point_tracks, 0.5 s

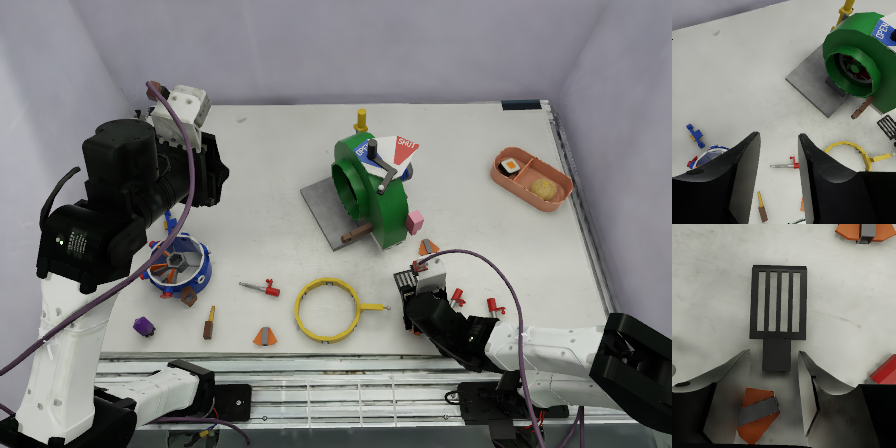R 170 165 1002, -21 -39 90, 96 -25 12, 40. L -185 -85 700, 30 -53 79, 95 26 -18, 31. Camera 971, -2 -51 -86
0: (438.4, 335.2, 0.895)
1: (402.5, 305.1, 0.999)
2: (428.8, 297.7, 1.006)
10: (164.6, 207.7, 0.605)
11: (227.6, 170.9, 0.695)
12: (196.6, 162.6, 0.704)

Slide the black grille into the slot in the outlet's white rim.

0: (438.4, 335.2, 0.895)
1: (411.2, 302.6, 1.001)
2: (420.1, 300.1, 1.003)
10: (163.7, 206.8, 0.604)
11: (227.1, 170.9, 0.694)
12: (195.9, 162.6, 0.704)
